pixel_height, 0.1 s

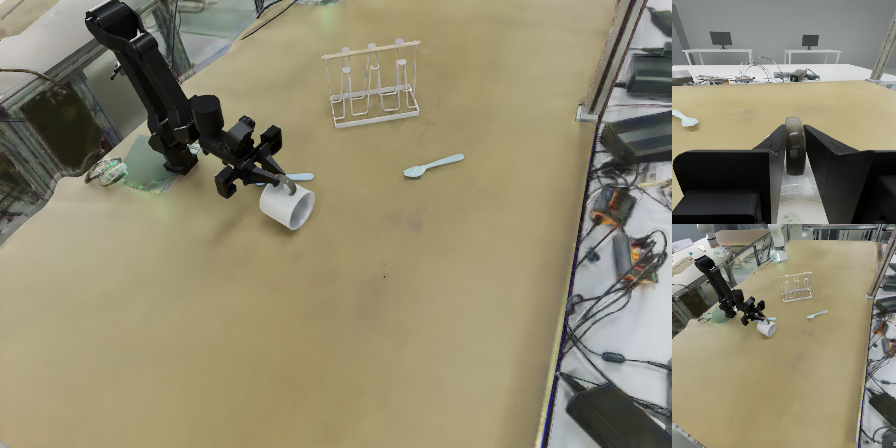R -187 637 688, 82 18 -55, -56 0 -83, 14. Camera 766, -8 76 65, 99 10 0

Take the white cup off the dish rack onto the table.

R277178121506499509511
